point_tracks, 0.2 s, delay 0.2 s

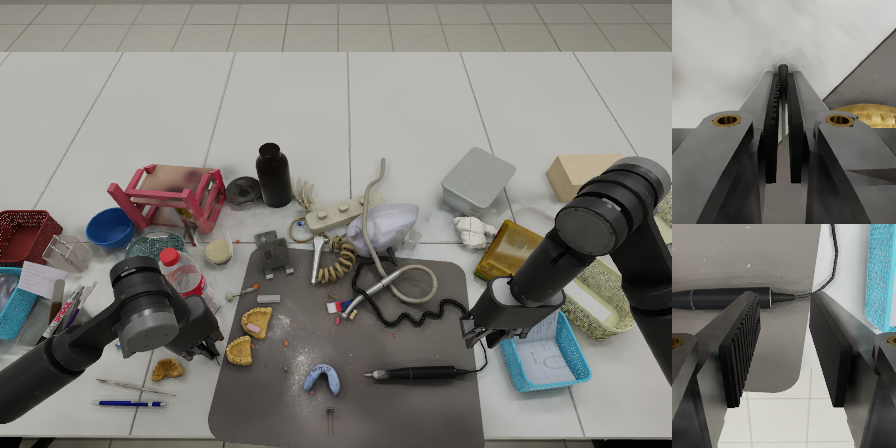R 241 193 627, 1 57 82, 100 -1 -1, 27. L -246 253 746, 1 56 83, 81 -49 33, 4. Camera 771, 0 -57 -82
0: (506.7, 312.8, 0.529)
1: (466.4, 339.9, 0.628)
2: (495.0, 339.9, 0.627)
10: (191.9, 331.6, 0.647)
11: (217.2, 347.8, 0.750)
12: (205.9, 355.2, 0.742)

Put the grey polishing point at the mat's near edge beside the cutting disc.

0: (506.6, 312.8, 0.529)
1: (465.5, 339.9, 0.628)
2: (495.8, 339.9, 0.627)
10: (185.0, 324.8, 0.623)
11: (211.2, 343.2, 0.725)
12: (201.5, 349.4, 0.718)
